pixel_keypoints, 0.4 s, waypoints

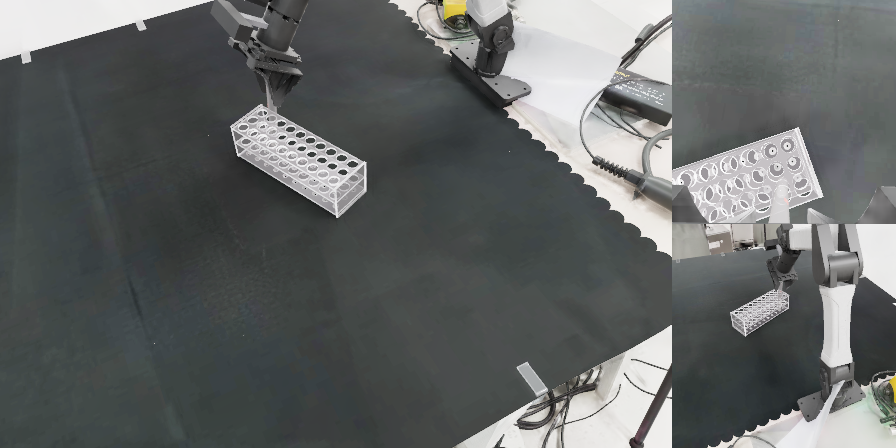R -112 -232 1012, -43 76 49, -52 -65 56, 43. Camera 762, -3 -63 -78

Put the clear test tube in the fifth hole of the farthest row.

R464214500445319501430293498
